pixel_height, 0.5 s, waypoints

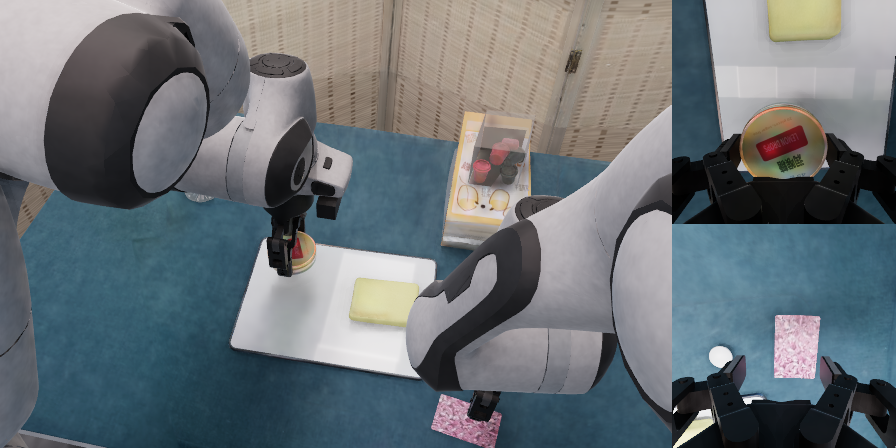R 189 778 422, -3 100 1, -33 0 -94, 67. L -67 768 644, 0 100 0, -21 0 -98, 71. Camera 851, 0 74 67, 100 0 0

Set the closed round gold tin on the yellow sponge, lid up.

R489397073499502496501 L366269087500500501460
